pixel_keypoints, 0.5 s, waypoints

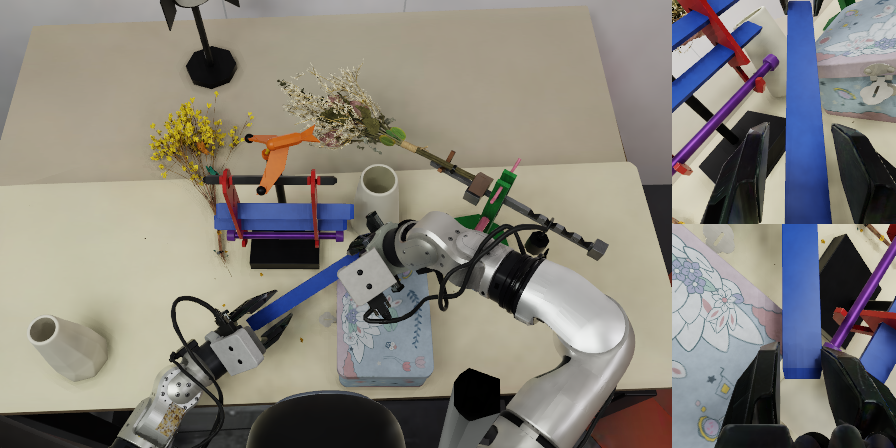R 27 50 807, -49 20 85, -54 -83 -12, 21. L -81 117 816, 72 -55 42, 55 82 14, 34. Camera 864, -1 -46 -89

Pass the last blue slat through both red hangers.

R616512450569545462563525469 L354726482438661477411612480
